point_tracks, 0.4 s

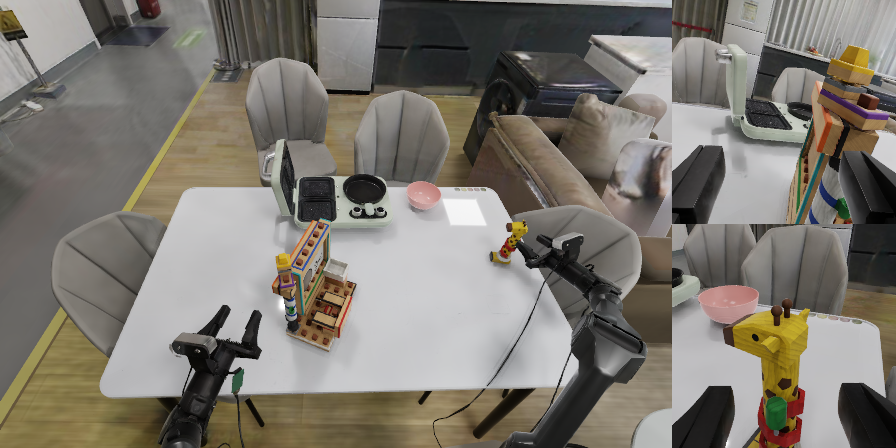R 580 55 975, -35 -52 78, 94 -25 25, 54. L -205 193 699, 26 -73 63, 94 5 -32, 60. Camera 875, 2 -69 -73
0: (567.8, 268.0, 0.882)
1: (521.6, 245.9, 0.966)
2: (541.2, 239.4, 0.985)
10: (211.9, 371.8, 0.623)
11: (256.1, 317.3, 0.686)
12: (224.2, 311.9, 0.712)

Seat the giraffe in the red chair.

0: (564.9, 265.7, 0.889)
1: (519.1, 244.0, 0.972)
2: (538.6, 237.4, 0.991)
10: (211.5, 371.8, 0.622)
11: (255.8, 317.1, 0.684)
12: (223.9, 311.6, 0.710)
